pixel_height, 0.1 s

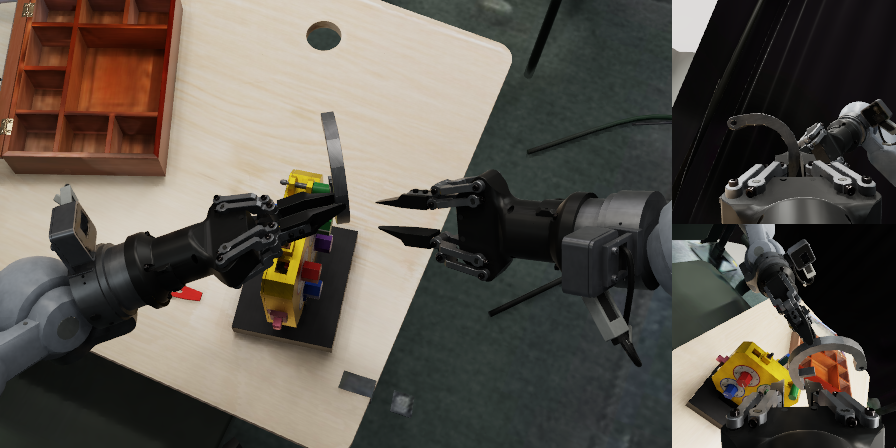R 48 741 319, -80 51 32, -10 -63 77, 24. L -2 716 320, 94 -26 24, 13 -38 -92, 13. Camera 1015, 0 92 39, 100 0 0

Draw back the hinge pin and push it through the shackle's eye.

R386212263489503507501 L327201300487504501487
